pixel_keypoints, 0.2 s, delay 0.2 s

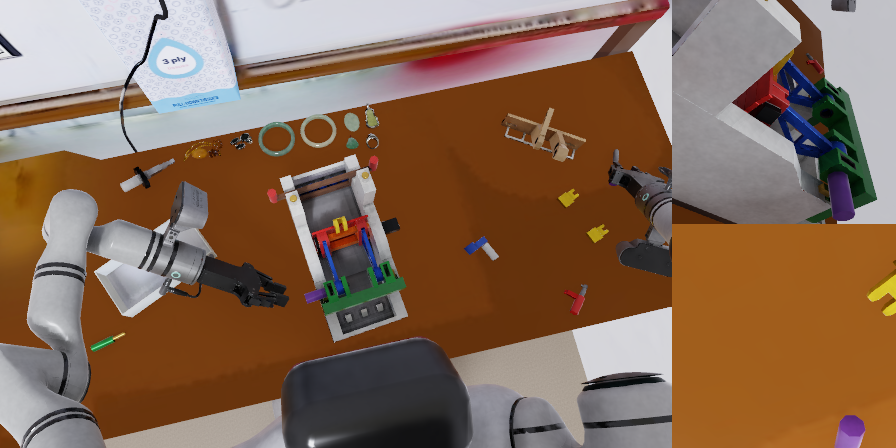R 543 -100 980, 16 -42 89, -97 -23 7, 29. L -95 113 843, 83 35 42, 23 47 -85, 24. Camera 975, 0 -25 -97

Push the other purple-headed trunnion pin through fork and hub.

R800470535789438532767431531 L372569500
